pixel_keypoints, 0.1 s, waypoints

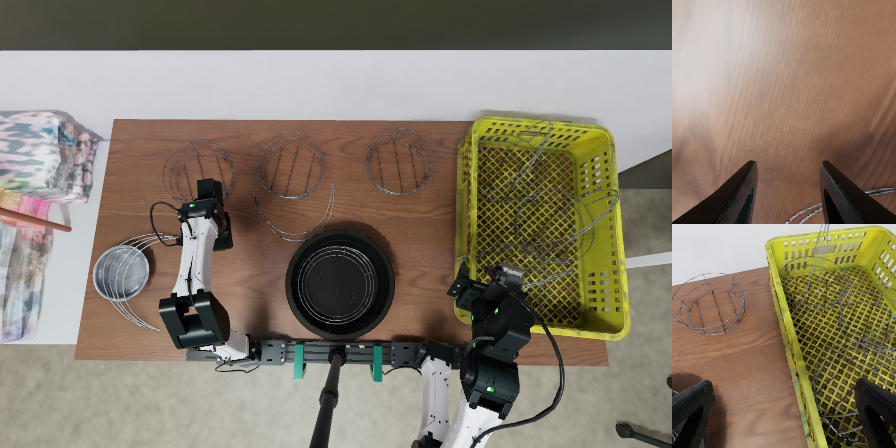R 322 108 754, 25 -64 73, 95 29 -8, 90. L -332 43 1003, -19 29 94, -18 -95 26, 39. Camera 1102, -1 -22 -98

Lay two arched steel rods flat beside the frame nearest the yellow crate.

R651641499621561500673585500 L352501497349507488359537494
